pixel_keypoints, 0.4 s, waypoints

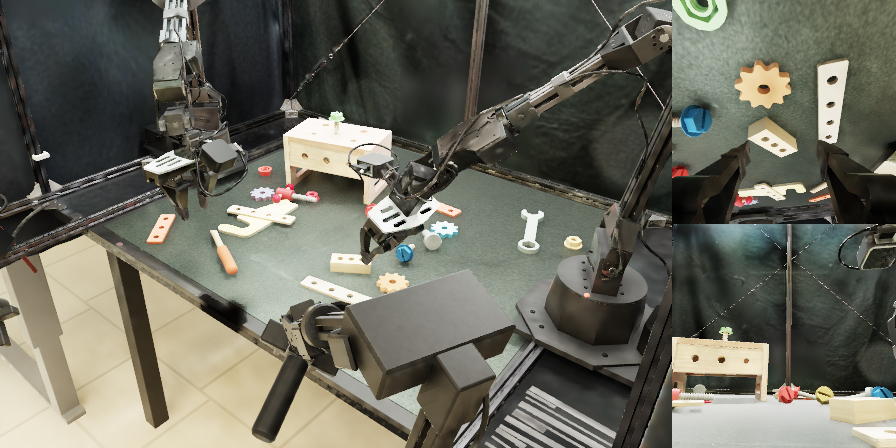R 70 47 998, -41 63 67, -66 30 -69, 57. L -257 -28 1078, 8 89 45, 57 -41 71, 38. Camera 604, -1 -87 -50

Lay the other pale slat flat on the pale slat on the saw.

R542511486524568487500601482 L330394452353481458323500454
